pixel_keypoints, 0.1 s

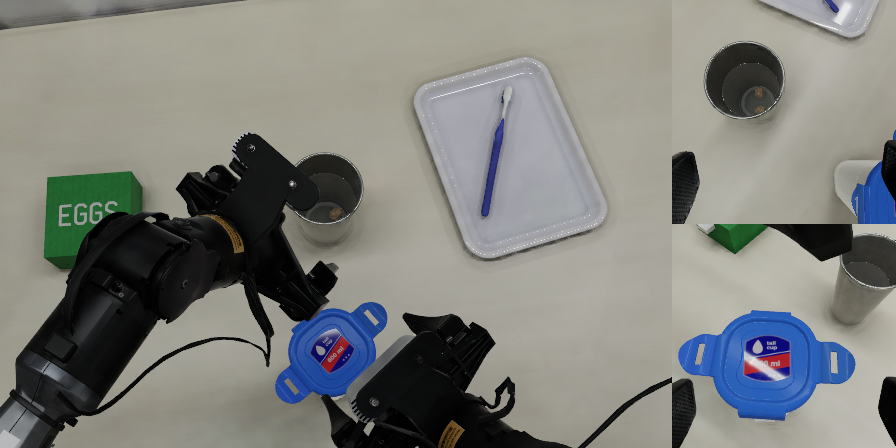R 36 130 681, -49 -26 83, 71 -67 20, 98. L -47 11 698, 35 -8 93, 71 67 -21, 99. Camera 914, 0 -31 -95

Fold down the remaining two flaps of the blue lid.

R607805495477779492572637495 L388517507491575507403444509
